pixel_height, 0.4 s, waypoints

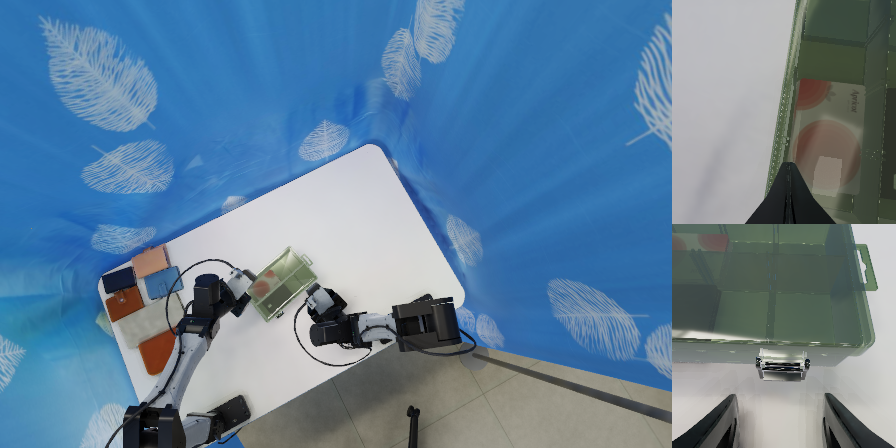R -74 1172 50, -53 63 56, 72 -1 70, 49. L -273 1131 77, 36 81 47, 78 2 -62, 0. Camera 1192, -1 97 23, 100 1 0

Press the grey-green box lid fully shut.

R315296021500500500501 L248291042494500501500
